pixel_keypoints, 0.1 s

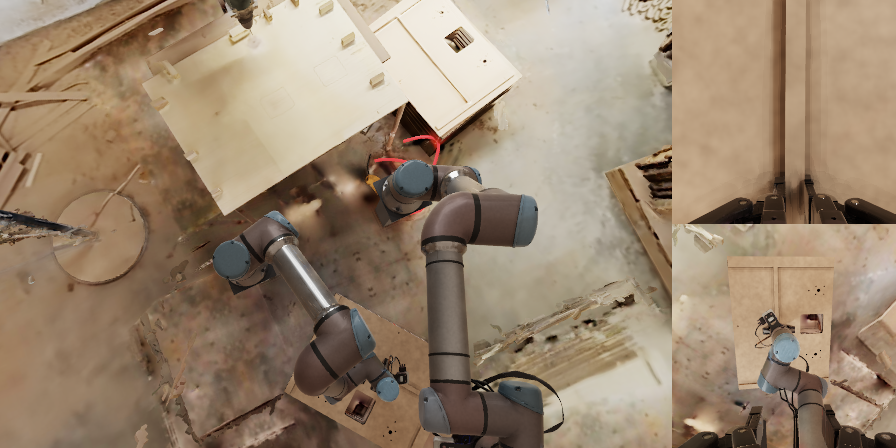R 256 482 990, -29 12 95, -49 83 -25, 50. L 174 594 1661, 1 15 99, 47 -87 13, 17. Camera 1894, 0 -15 -99

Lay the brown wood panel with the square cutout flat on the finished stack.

R635827500611779499600817501 L546729498544715497542722499
